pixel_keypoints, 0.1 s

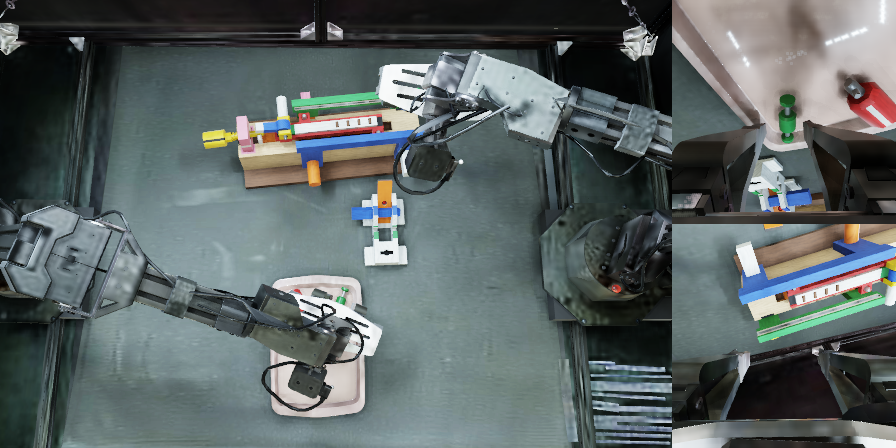R 113 -184 845, -17 -11 98, -97 -16 -19, 60. L 9 131 965, 13 -7 99, -93 -35 10, 31. Camera 993, 1 -25 -97

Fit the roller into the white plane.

R607295500605319500550301499 L495643508489608507520626507
